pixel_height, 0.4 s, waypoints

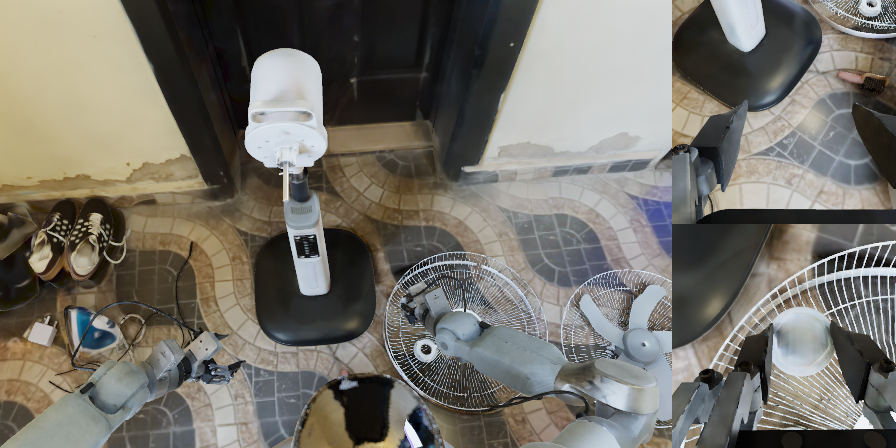R 165 1457 454, -26 82 51, 89 0 45, 38. L -246 1217 274, 50 77 40, 63 0 -78, 69. Camera 1564, -2 91 43, 100 2 0

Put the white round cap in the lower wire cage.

R430299092501506500462 L234349347500500500501
